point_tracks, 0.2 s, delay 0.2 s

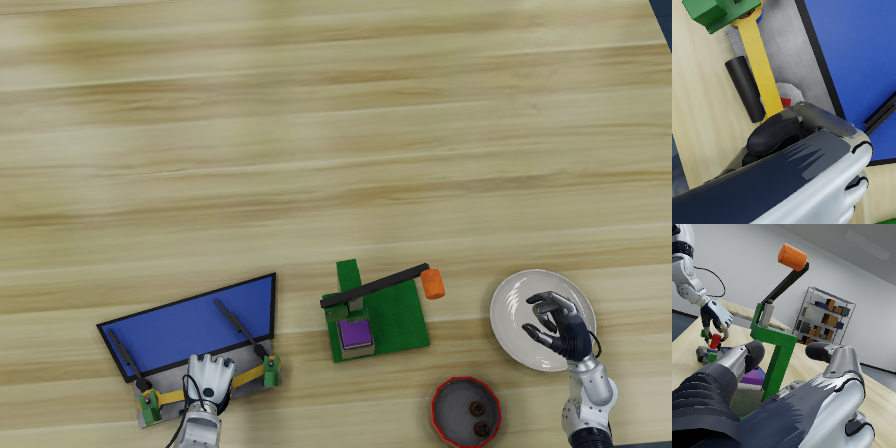R 289 135 824, -96 -22 -17, 21 -97 10, 29, tips 12 74 136, 13 115 135, -1 78 86, -15 79 84, -29 84 78. L -194 263 915, -14 36 92, 10 -92 37, 25, tips -5 81 132, -8 119 132, 4 82 83, 18 84 81, 32 88 73. Camera 1030, -2 -43 -90
0: (600.5, 329.5, 0.845)
1: (527.0, 330.6, 0.822)
2: (532.7, 298.3, 0.827)
3: (0.012, 0.074, 0.136)
4: (0.013, 0.115, 0.135)
5: (-0.001, 0.078, 0.086)
6: (-0.015, 0.079, 0.084)
7: (-0.029, 0.084, 0.078)
10: (213.8, 374.9, 0.804)
11: (220.9, 369.1, 0.923)
12: (216.2, 396.8, 0.907)
13: (-0.005, 0.081, 0.132)
14: (-0.008, 0.119, 0.132)
15: (0.004, 0.082, 0.083)
16: (0.018, 0.084, 0.081)
17: (0.032, 0.088, 0.073)

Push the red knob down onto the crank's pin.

0: (600.4, 329.5, 0.845)
1: (526.9, 330.9, 0.822)
2: (532.7, 297.9, 0.827)
10: (210.0, 367.1, 0.807)
11: (216.4, 368.4, 0.923)
12: (214.3, 380.7, 0.915)
